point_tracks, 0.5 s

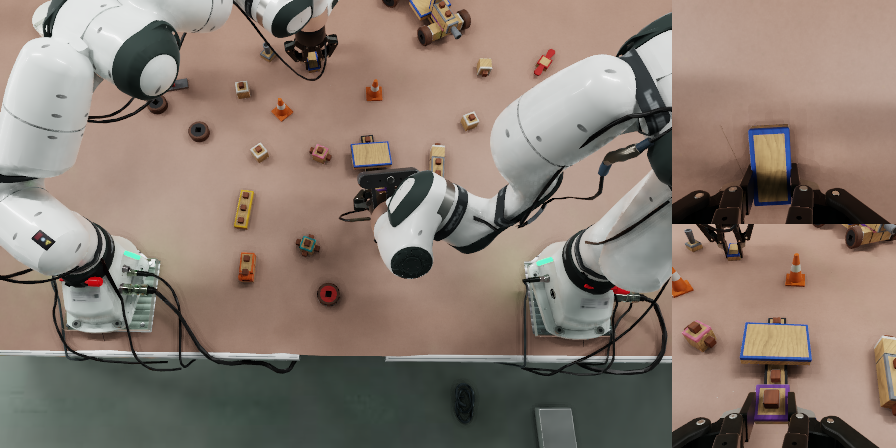R 99 -84 1123, -7 -44 89, 99 -11 3, 31. L -62 -430 1317, 1 31 95, 99 -16 4, 31. Camera 1123, 0 -31 -95
0: (388.0, 209.1, 1.016)
1: (368.3, 188.5, 1.123)
2: (390.3, 186.2, 1.124)
10: (310.3, 33.4, 1.203)
11: (322.5, 62.4, 1.318)
12: (303.6, 65.2, 1.316)

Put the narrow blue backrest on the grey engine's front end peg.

0: (387.7, 207.0, 1.016)
1: (374.1, 185.6, 1.122)
2: (382.8, 184.6, 1.123)
10: (309.4, 34.1, 1.201)
11: (315.8, 64.0, 1.315)
12: (308.3, 65.1, 1.314)
